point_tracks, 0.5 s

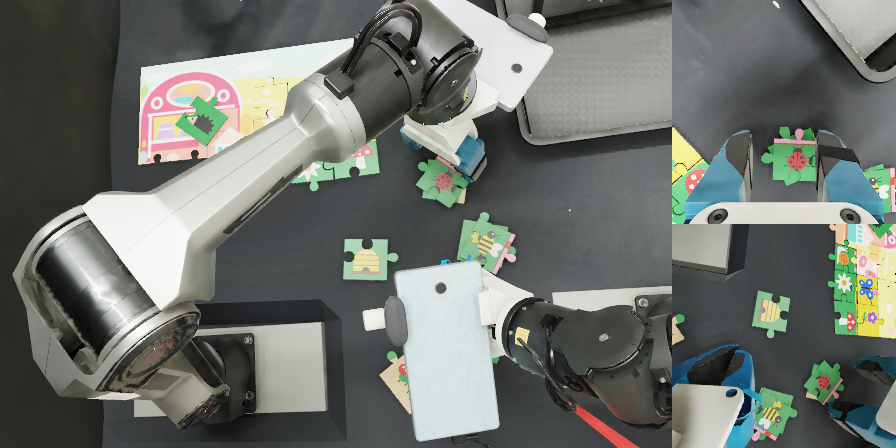R 102 75 664, -37 -8 92, -12 -98 -13, 0. L 129 -83 694, 25 8 96, 80 54 -25, 57. Camera 703, -16 -21 -96
0: (492.2, 314.0, 0.553)
1: (427.3, 299.0, 0.665)
2: (425.6, 281.9, 0.663)
10: (436.3, 129.3, 0.578)
11: (473.2, 170.1, 0.684)
12: (418.0, 136.8, 0.704)

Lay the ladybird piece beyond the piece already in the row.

10: (437.6, 133.4, 0.579)
11: (472.3, 175.4, 0.686)
12: (417.3, 140.2, 0.705)
